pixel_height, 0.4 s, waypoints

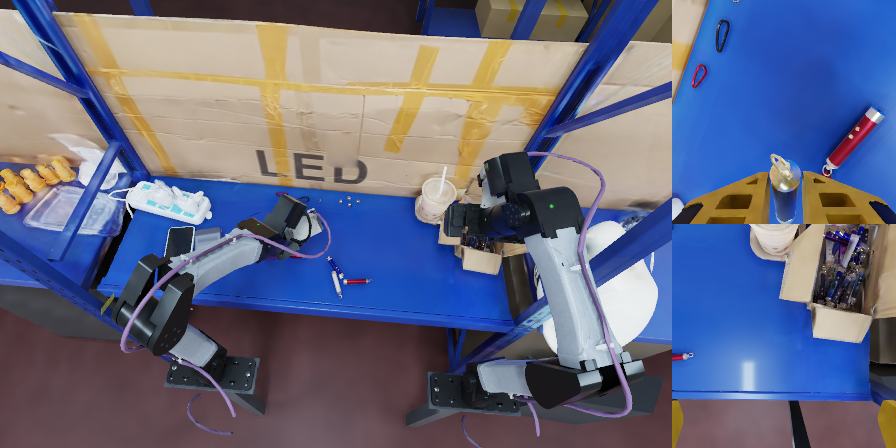R 307 654 410, 2 90 44, 100 1 -8, 93. L -108 854 506, 7 82 57, 44 48 -75, 12. Camera 967, 2 85 53, 100 -2 0

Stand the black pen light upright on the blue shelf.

R477227313 L273212143531456453488
